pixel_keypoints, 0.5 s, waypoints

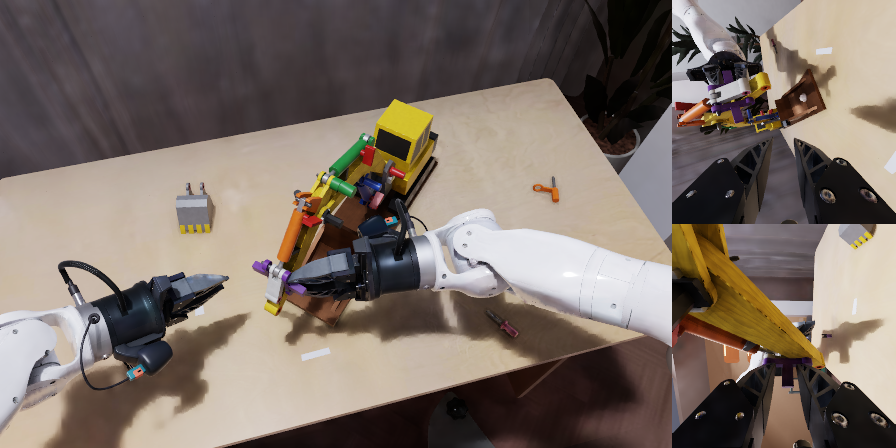R -50 83 694, -99 13 -8, 1 54 84, 24. L -177 86 749, 76 -27 59, -38 55 74, 23. Camera 819, 0 -54 -84

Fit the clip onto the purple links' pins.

R551574500462581497464604503 L306650475365620512379591524
